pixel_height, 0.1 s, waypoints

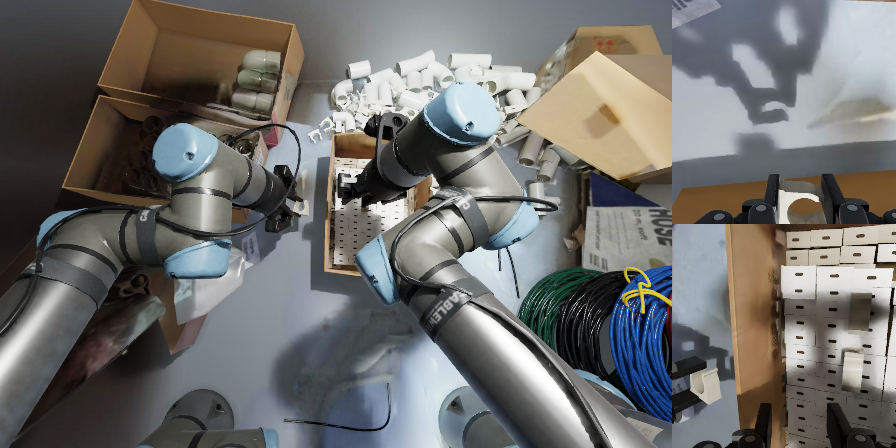R 44 593 151, -33 94 -7, 94 33 -4, 40. L -85 639 147, 33 94 0, 12 -4 99, 31. Camera 730, 1 99 17, 100 -1 0

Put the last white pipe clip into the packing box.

R345201161504500524499 L301207126497493475469
